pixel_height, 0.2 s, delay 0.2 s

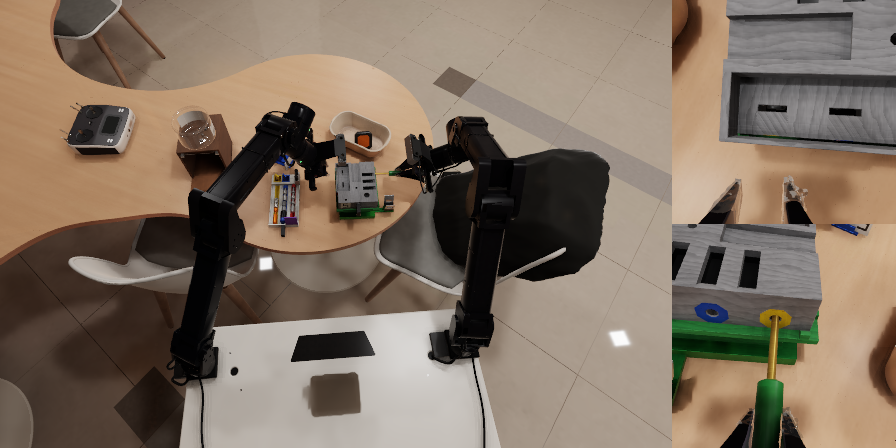R 167 850 612, -84 54 2, -3 -8 100, 14. L -40 824 602, 44 88 19, 5 19 -98, 22. Camera 927, -1 88 47, 100 1 0

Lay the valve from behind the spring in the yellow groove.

R399172077500500500486 L326170104498502498501
